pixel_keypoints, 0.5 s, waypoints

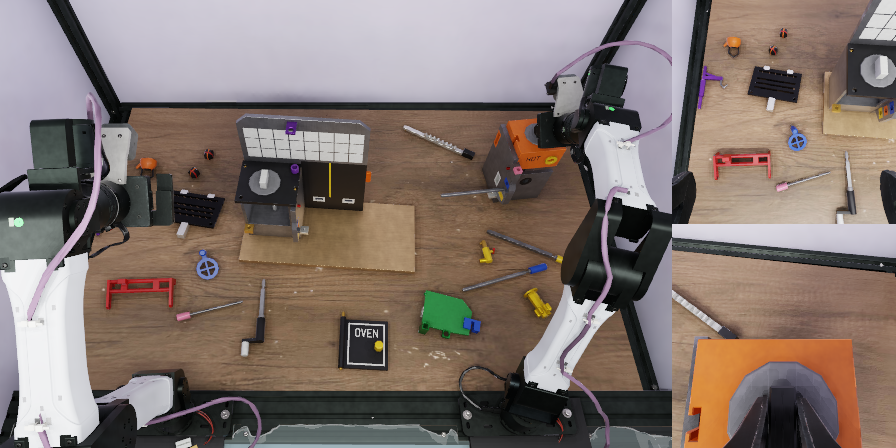R 417 -190 1034, -7 -16 98, 99 -10 6, 12. L -290 -41 738, 0 -15 99, 100 -1 0, 96. Camera 979, 1 -51 -86

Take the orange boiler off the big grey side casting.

R744341470705343473714342473 L261472500
